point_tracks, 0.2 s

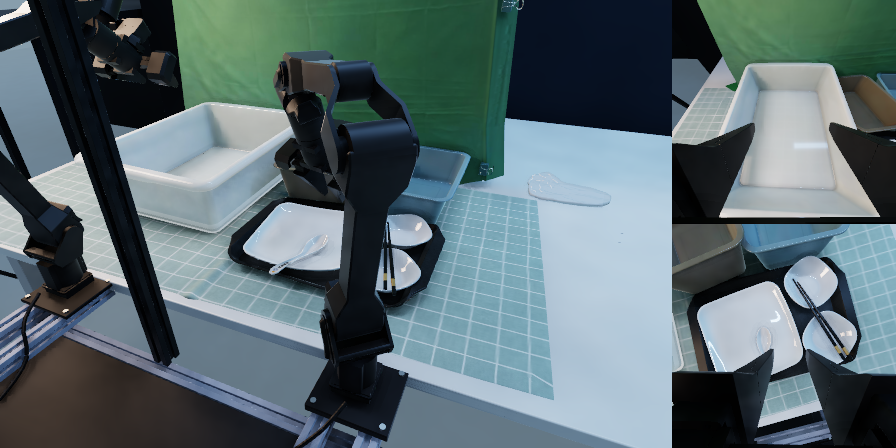R -6 -57 768, 23 64 74, 78 33 -53, 37. L -401 -320 932, 28 15 95, 93 19 -30, 86. Camera 533, -1 -85 -53
0: (315.3, 142.5, 0.680)
1: (320.9, 188.8, 0.783)
2: (344.9, 197.7, 0.753)
10: (115.6, 52.2, 0.819)
11: (176.6, 83.5, 0.916)
12: (138.7, 79.3, 0.949)

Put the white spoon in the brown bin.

0: (288.1, 167.4, 0.697)
1: (296.9, 212.3, 0.796)
2: (317.0, 221.2, 0.768)
10: (115.6, 52.3, 0.819)
11: (176.6, 83.4, 0.916)
12: (138.7, 79.2, 0.949)
